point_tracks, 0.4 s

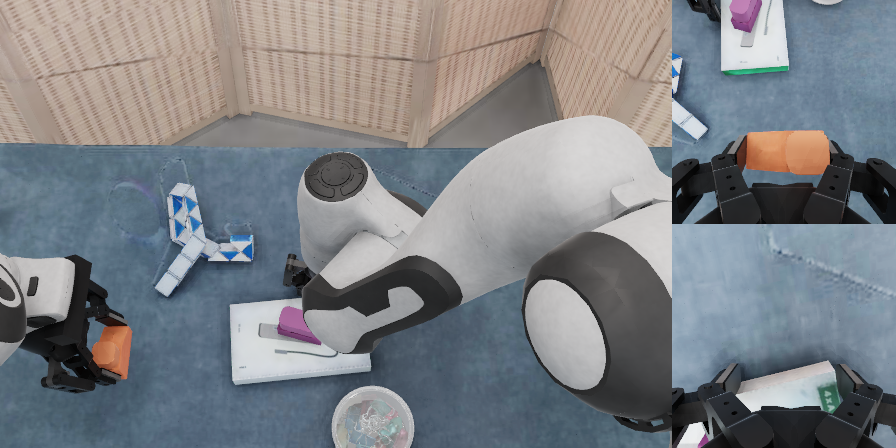R 0 107 1079, 0 48 88, 99 14 -8, 84. L -278 155 916, 43 42 80, 2 88 -48, 61. Camera 1011, 0 -48 -88
0: (335.8, 260.8, 0.974)
1: (300.8, 291.7, 1.083)
2: (371.1, 302.2, 1.075)
10: (38.9, 317.8, 0.820)
11: (107.8, 381.0, 0.896)
12: (115.8, 318.5, 0.935)

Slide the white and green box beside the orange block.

0: (302.3, 281.0, 0.959)
1: (269.6, 312.3, 1.067)
2: (341.4, 318.2, 1.063)
10: (39.0, 317.5, 0.820)
11: (109.7, 364.9, 0.906)
12: (113.8, 333.5, 0.926)
